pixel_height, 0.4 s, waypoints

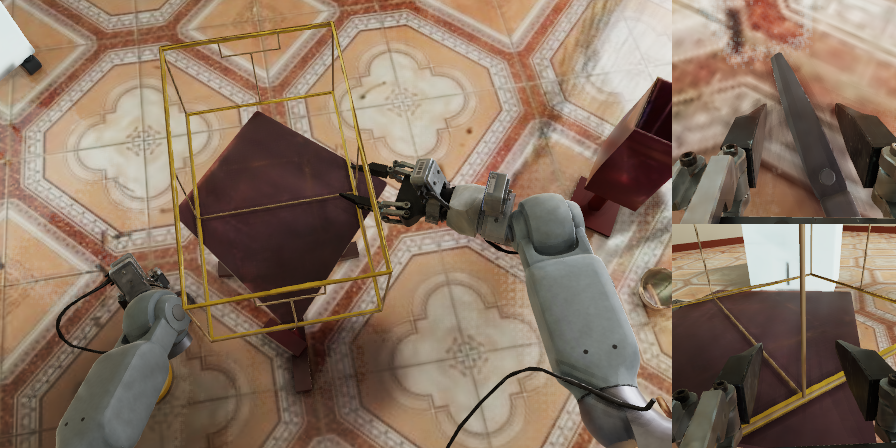R 25 867 446, -92 19 34, 35 0 94, 50. L -388 1176 388, -38 79 48, 79 0 62, 45. Camera 1186, 0 92 40, 100 0 0

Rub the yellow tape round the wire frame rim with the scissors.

R351182319500499500460 L140281010499500500455
